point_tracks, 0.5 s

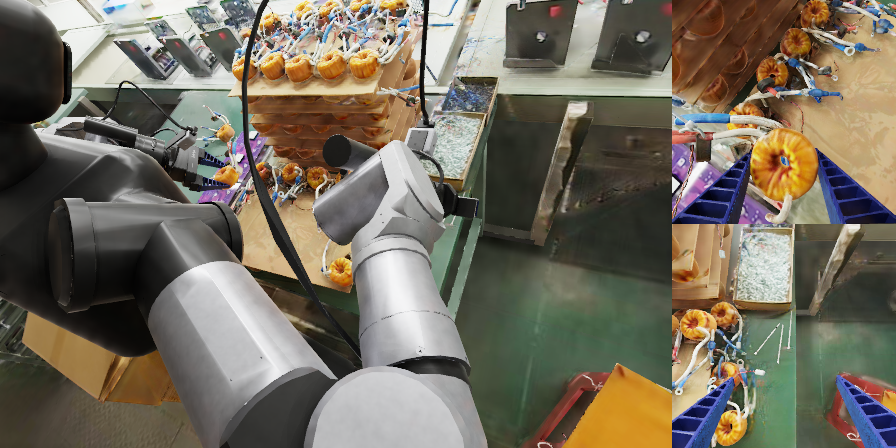R 176 -43 633, 47 -10 87, 87 17 -46, 103. L -289 -127 918, 86 16 48, 15 82 -55, 61. Camera 746, -33 -49 -81
0: (414.0, 203.5, 0.528)
1: (399.9, 195.8, 0.661)
2: (467.8, 205.0, 0.605)
10: (177.9, 165.3, 0.860)
11: (226.6, 187.9, 0.896)
12: (227.2, 165.0, 0.940)

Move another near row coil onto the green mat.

0: (414.2, 203.6, 0.528)
1: (400.0, 195.8, 0.661)
2: (467.9, 205.0, 0.604)
10: (182.9, 152.8, 0.915)
11: (229.7, 162.5, 0.973)
12: (226.6, 153.7, 0.996)
